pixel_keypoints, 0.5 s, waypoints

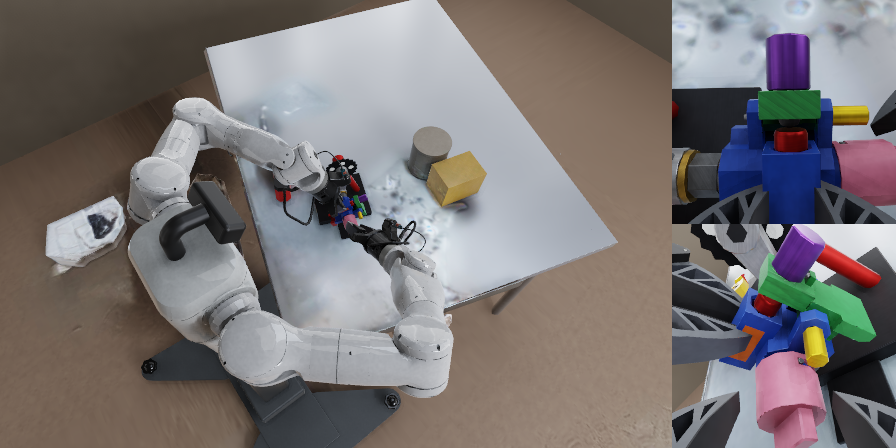R 57 13 1242, -51 -46 73, 76 17 63, 50. L 18 -52 1258, 44 35 82, 23 84 -49, 25. Camera 1199, 0 -51 -86

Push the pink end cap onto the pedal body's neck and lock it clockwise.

R550546484515510482535517487 L487447500507478505505468495
